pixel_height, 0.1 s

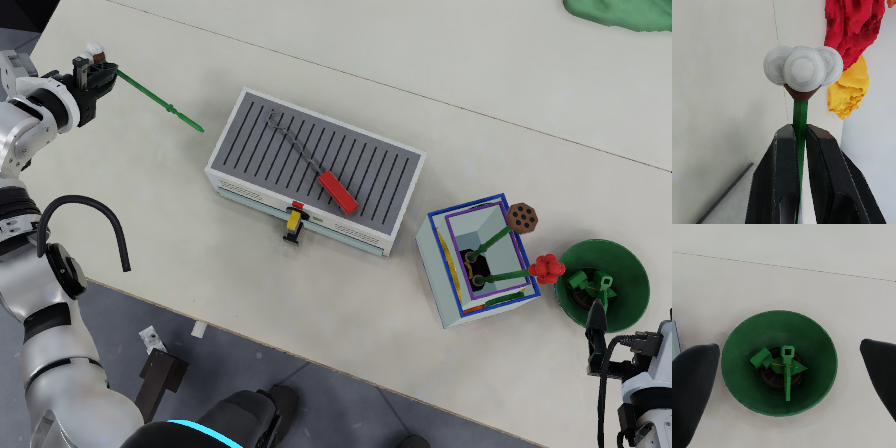R 332 699 91, 12 43 89, 99 0 -13, 81. L -280 708 388, 40 55 74, 29 -84 47, 7. Camera 827, 0 96 26, 100 0 0

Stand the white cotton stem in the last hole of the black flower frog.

R636311127500500500501 L126073136513519500493
